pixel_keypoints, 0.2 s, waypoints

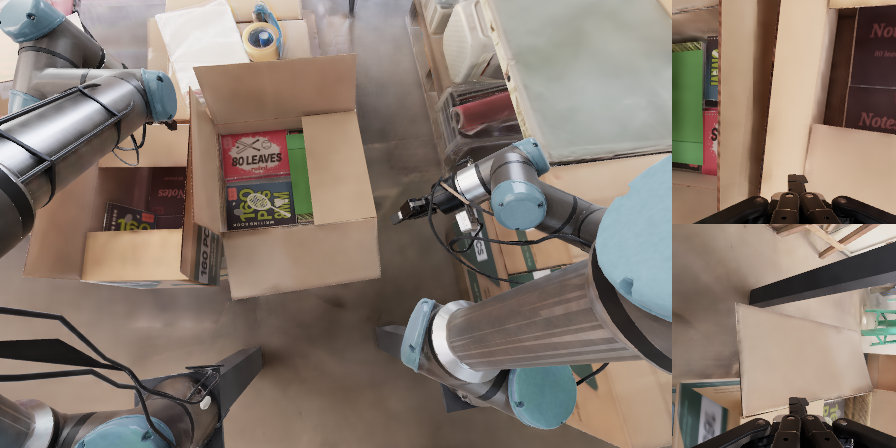R 145 -12 792, -72 36 60, -65 -3 -76, 0. L -388 -236 777, 21 21 96, -97 20 16, 0. Camera 1156, 8 -26 -96

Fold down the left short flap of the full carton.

R611469513567499508562497499 L305300484342347486350342486
